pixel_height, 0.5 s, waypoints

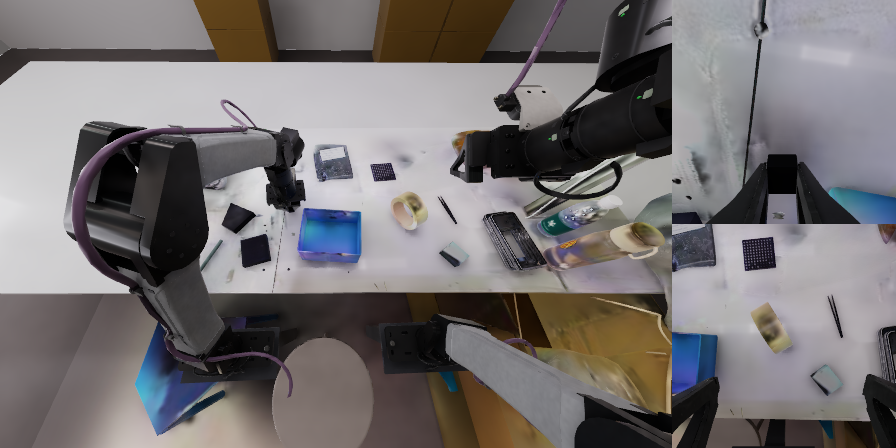R 258 253 232, -2 89 46, 100 0 3, 90. L -130 520 312, -2 100 2, 98 2 17, 17. Camera 550, 2 90 44, 100 -2 0

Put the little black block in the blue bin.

L296199129508509501483
